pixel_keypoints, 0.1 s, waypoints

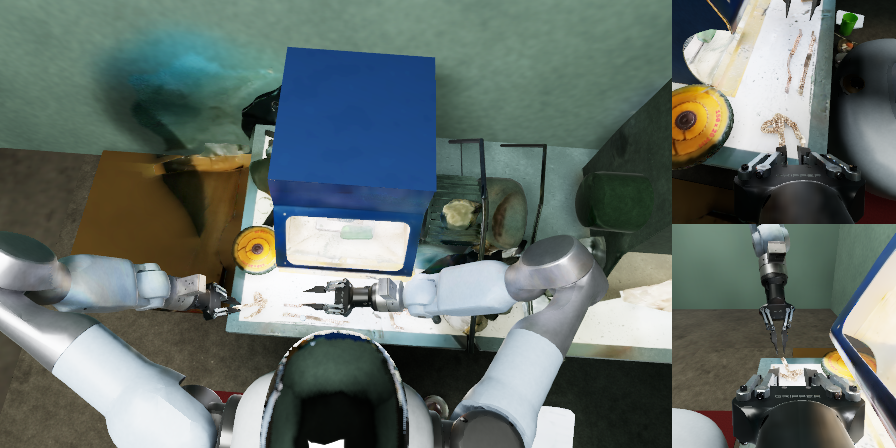R -74 188 1203, -94 7 33, 7 -91 40, 33. L -259 222 1264, 50 29 81, 10 92 -39, 16. Camera 1299, 2 -39 -92

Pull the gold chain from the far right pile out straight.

R514608501467626497469591500 L352616505390634500389610502
